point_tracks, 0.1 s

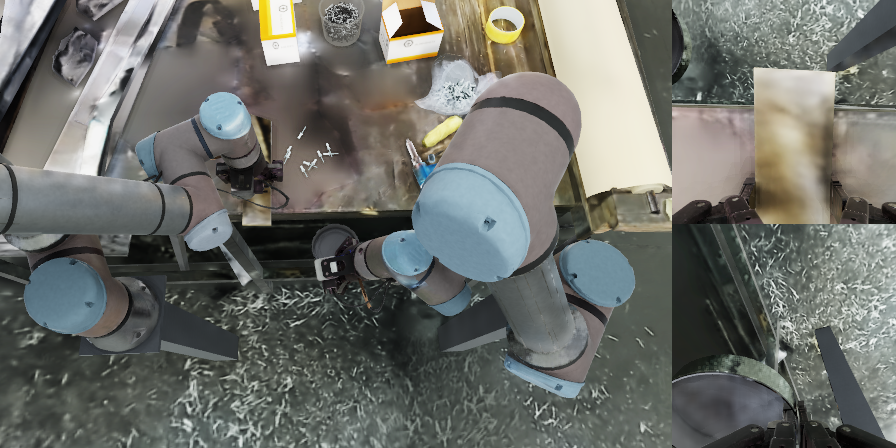R -14 101 1025, -47 17 87, -27 90 -33, 4. L -180 -93 1029, 1 28 96, -100 4 0, 62. Camera 951, -2 -34 -94
0: (356.5, 263.1, 0.921)
1: (331.3, 263.4, 1.029)
2: (328.4, 273.4, 1.021)
10: (246.7, 162.1, 0.914)
11: (239.5, 184.3, 1.029)
12: (275.2, 183.0, 1.029)

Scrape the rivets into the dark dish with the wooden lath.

0: (357.7, 263.6, 0.922)
1: (332.1, 264.6, 1.029)
2: (329.6, 273.0, 1.022)
10: (248.7, 163.9, 0.919)
11: (250.1, 185.4, 1.034)
12: (268.1, 184.8, 1.034)
